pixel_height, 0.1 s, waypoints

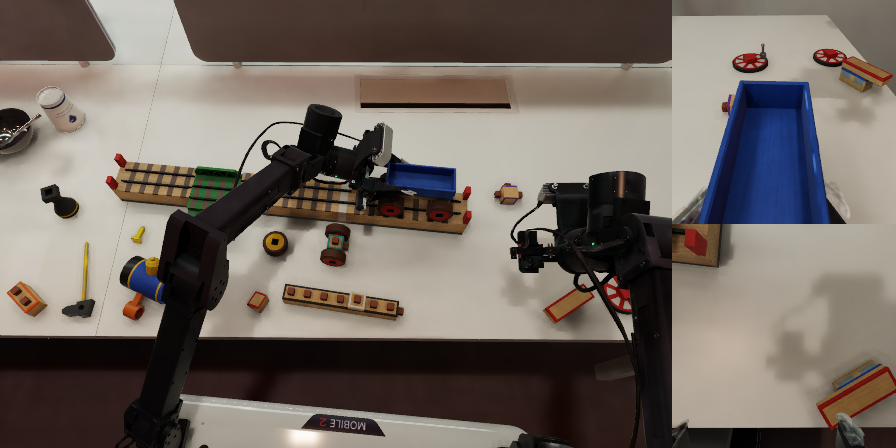R 337 675 273, 0 94 34, 100 0 0, 66. L 122 731 448, 96 26 -11, -11 -1 -99, 52. Camera 878, 0 90 44, 100 0 0

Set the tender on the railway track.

R548254203500499499501 L402178141501500501459
